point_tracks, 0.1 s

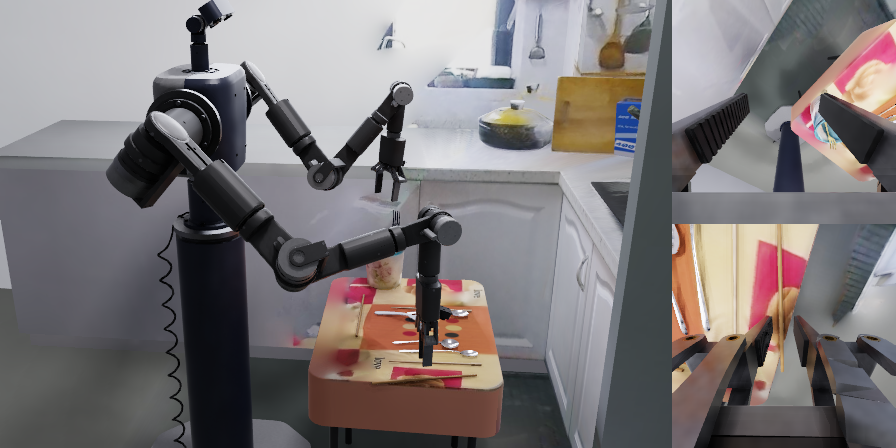R 204 302 1681, 1 94 35, 13 34 -93, 25. L 155 -85 2290, -9 93 36, 57 34 -75, 74. Camera 926, 0 -94 -34
0: (427.3, 309.1, 1.639)
1: (423.0, 351.4, 1.702)
2: (427.9, 361.5, 1.660)
10: (390.6, 159.6, 2.247)
11: (395.4, 201.5, 2.255)
12: (376.7, 192.0, 2.325)

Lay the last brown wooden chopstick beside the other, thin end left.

0: (427.0, 309.0, 1.641)
1: (422.1, 351.2, 1.704)
2: (427.2, 361.6, 1.661)
10: (389.9, 159.8, 2.248)
11: (394.7, 201.8, 2.256)
12: (376.0, 192.2, 2.326)
